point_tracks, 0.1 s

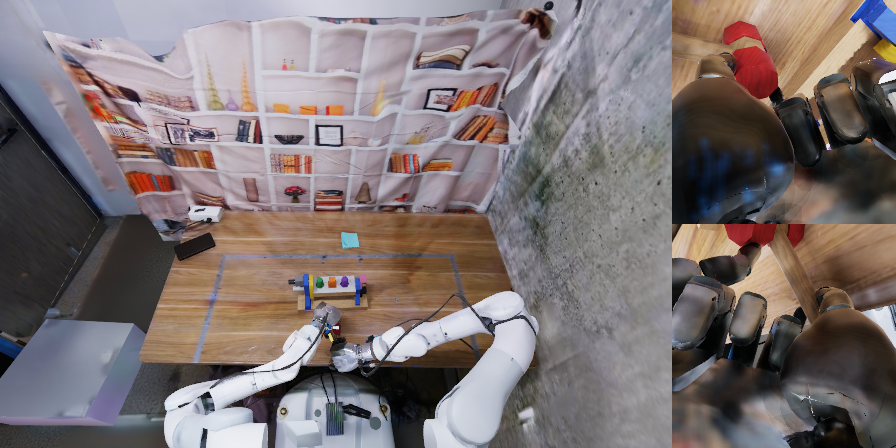R 15 477 1224, -9 41 91, 97 -16 16, 16, tips 45 -154 235, 46 -178 234, 36 -146 143, 59 -145 137, 72 -151 119. L -7 389 1256, -1 62 78, 17 -77 61, 38, tips -46 150 225, -46 202 224, -21 159 126, 2 160 127, 18 171 111. Camera 1289, 2 -62 -78
0: (343.6, 353.8, 1.114)
1: (335.2, 356.8, 1.221)
2: (344.9, 354.5, 1.227)
3: (0.045, -0.154, 0.235)
4: (0.046, -0.178, 0.234)
5: (0.036, -0.146, 0.143)
6: (0.059, -0.145, 0.137)
7: (0.072, -0.151, 0.119)
10: (334.4, 315.3, 1.162)
11: (335.4, 321.0, 1.274)
12: (332.7, 336.1, 1.238)
13: (-0.046, 0.150, 0.225)
14: (-0.046, 0.202, 0.224)
15: (-0.021, 0.159, 0.126)
16: (0.002, 0.160, 0.127)
17: (0.018, 0.171, 0.111)

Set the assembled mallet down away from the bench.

0: (343.6, 353.4, 1.115)
1: (337.4, 355.9, 1.223)
2: (342.8, 354.7, 1.226)
4: (0.045, -0.179, 0.235)
10: (334.0, 314.9, 1.162)
11: (335.3, 321.2, 1.273)
12: (332.3, 335.2, 1.240)
